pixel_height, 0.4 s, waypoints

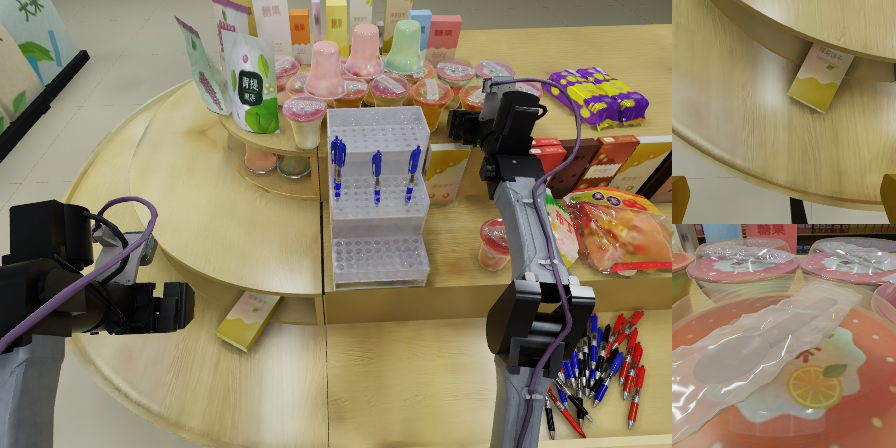R 293 436 687, 1 16 99, 100 -1 -1, 74. L -277 472 255, 1 88 47, 100 -2 2, 93. Camera 777, -1 75 66, 100 1 0

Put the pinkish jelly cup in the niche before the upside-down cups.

R489105393500499500499 L197285307521506501488
